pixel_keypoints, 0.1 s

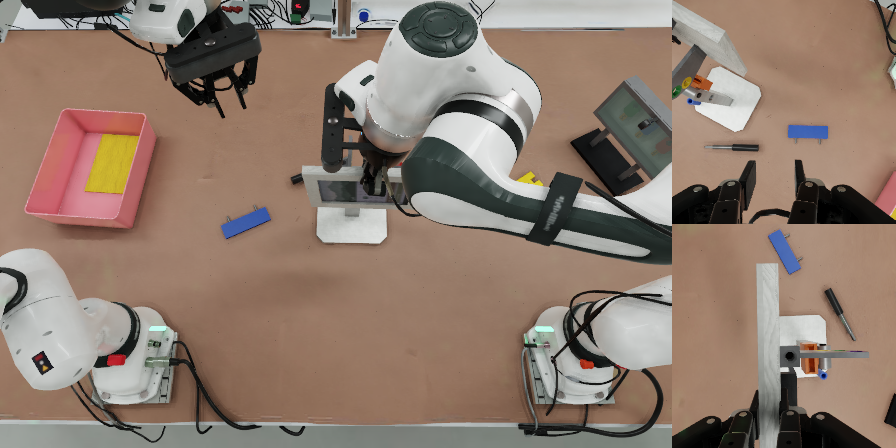R 55 -85 703, -12 26 96, 4 -96 27, 18. L -178 -201 680, 8 50 86, -89 42 -16, 36. Camera 1036, 0 -36 -93

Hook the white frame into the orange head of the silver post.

R534377559518437546518423541 L370230500381332501410315499
